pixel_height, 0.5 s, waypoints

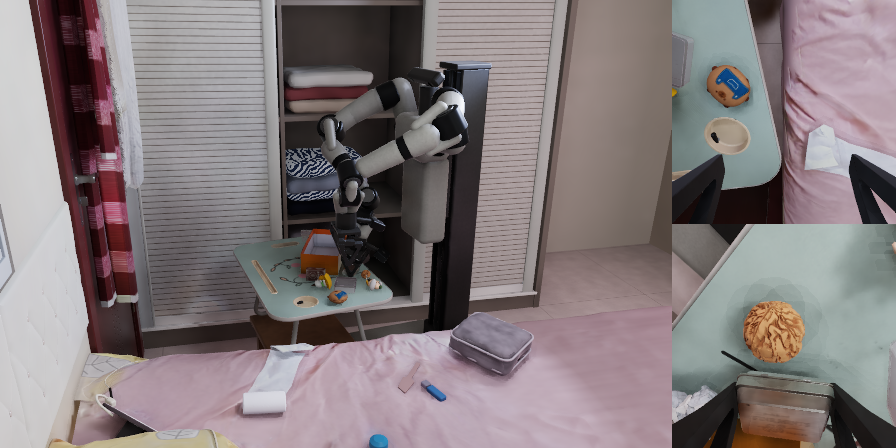R 58 825 1819, -11 98 16, -39 11 -91, 55. L 27 668 1565, -1 100 0, 21 0 -98, 79. Camera 851, 0 34 94, 100 0 0

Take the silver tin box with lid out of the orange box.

R355270027499500499515 L346256183500500500501
